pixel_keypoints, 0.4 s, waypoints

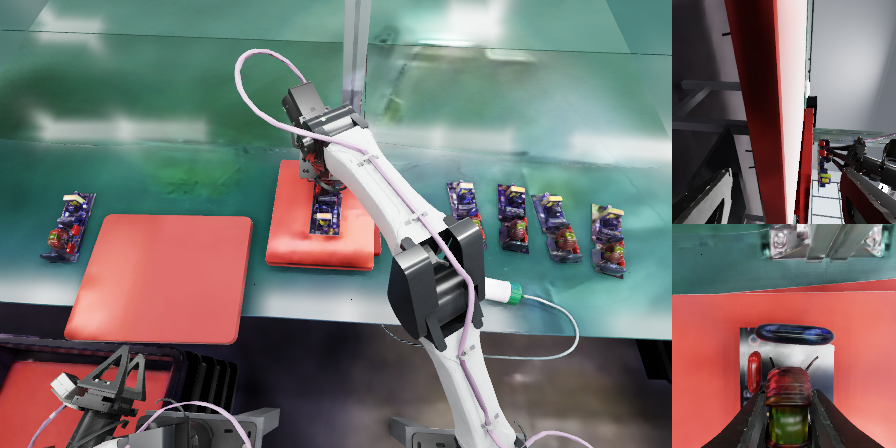R -15 -111 710, 2 4 100, 100 6 -2, 22. L -377 247 627, 18 -82 55, 2 -56 -83, 56. Camera 696, 0 -44 -90

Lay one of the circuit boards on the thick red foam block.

R487404504484422503497424504 L259812500288693504305706497
